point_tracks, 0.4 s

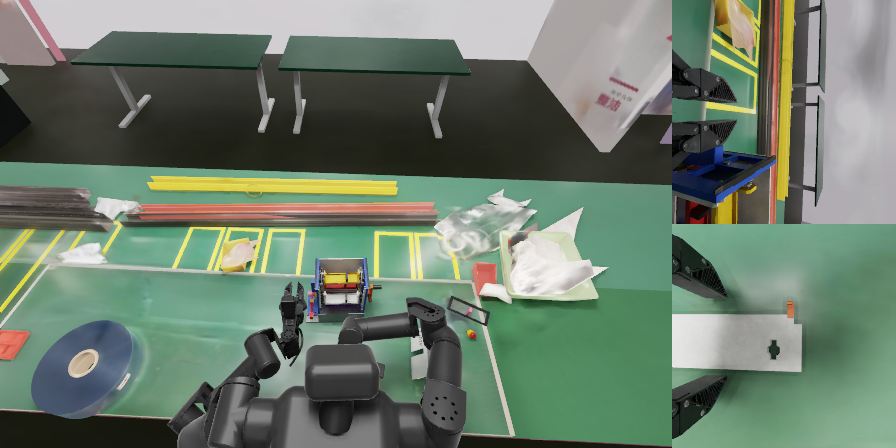R 38 600 1219, -2 64 77, -25 74 -62, 90. L -155 234 1187, -4 -58 82, 100 -3 2, 23. Camera 1324, 1 -64 -77
0: (347.2, 370.2, 1.126)
1: (348.9, 364.4, 1.253)
2: (342.5, 394.1, 1.185)
10: (292.6, 311.5, 1.089)
11: (300.6, 285.7, 1.188)
12: (289.2, 286.2, 1.187)

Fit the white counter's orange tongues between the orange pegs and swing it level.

0: (347.2, 370.3, 1.127)
1: (347.9, 369.6, 1.241)
2: (343.8, 388.8, 1.197)
10: (292.6, 311.4, 1.089)
11: (300.7, 285.7, 1.188)
12: (289.1, 286.2, 1.187)
